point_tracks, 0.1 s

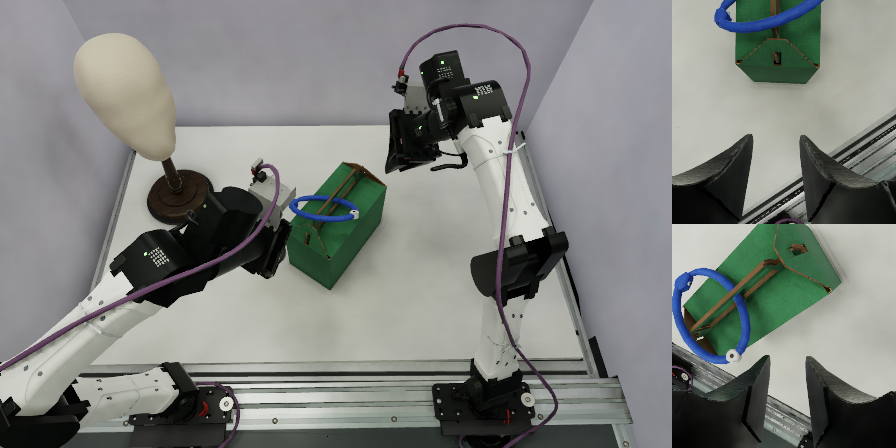R 119 -118 860, -44 12 89, 89 -9 45, 30. L -111 41 755, 41 -20 89, 84 47 -28, 39. Camera 952, 1 -53 -85
0: (433.9, 147.8, 0.753)
1: (385.0, 165.0, 0.849)
2: (405.6, 164.2, 0.871)
10: (229.8, 267.5, 0.649)
11: (286.5, 255.8, 0.747)
12: (259.5, 239.3, 0.764)

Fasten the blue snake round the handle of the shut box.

0: (434.7, 147.0, 0.754)
1: (386.3, 164.0, 0.851)
2: (407.0, 163.2, 0.873)
10: (228.4, 267.2, 0.647)
11: (285.9, 255.8, 0.745)
12: (258.6, 239.1, 0.762)
